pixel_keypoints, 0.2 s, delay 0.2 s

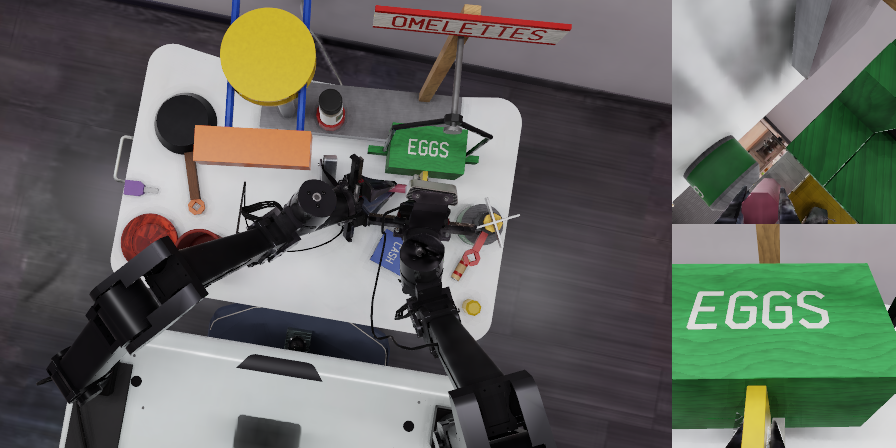R 145 -63 895, 10 -85 52, 99 11 -1, 8. L 92 -61 929, 85 -30 43, 7 -74 -67, 15. Camera 999, 0 -5 -100

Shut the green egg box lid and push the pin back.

R584538505578447507591449507 L492477499551441504550454494
